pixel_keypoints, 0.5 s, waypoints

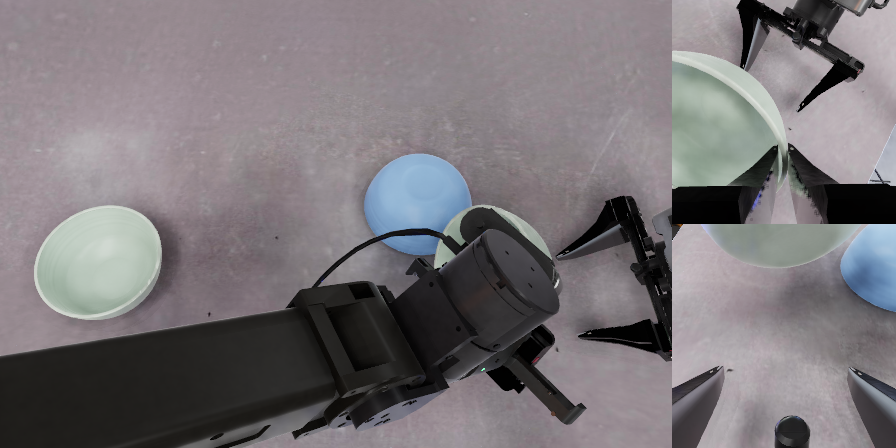R 263 76 608, -79 34 52, -4 -87 50, 89. L 168 91 500, 65 5 75, 57 61 -54, 6. Camera 604, 0 -49 -87

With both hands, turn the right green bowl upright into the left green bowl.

R788428584691544580672431570 L467575445522610506505590492
